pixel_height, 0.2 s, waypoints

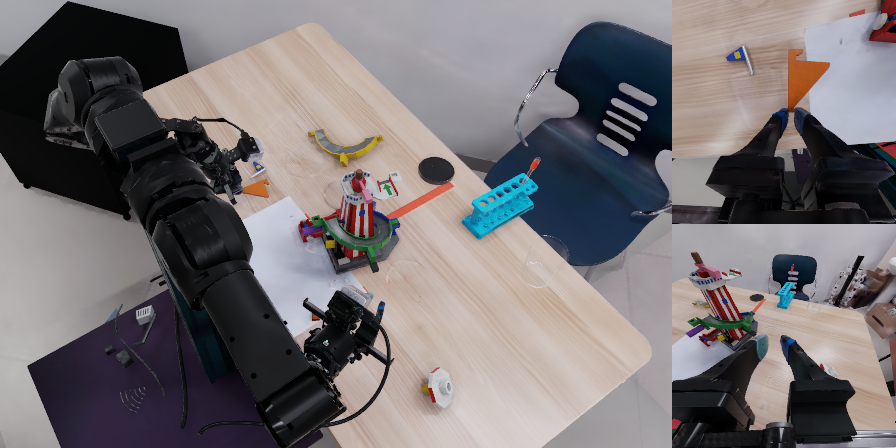R 74 890 467, 59 26 76, 79 -1 -61, 15. L -199 1029 805, 28 94 18, 41 6 -91, 7. Camera 1094, 1 82 57, 100 -1 0

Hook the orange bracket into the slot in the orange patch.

R376301204500500500499 L245188073514514494493
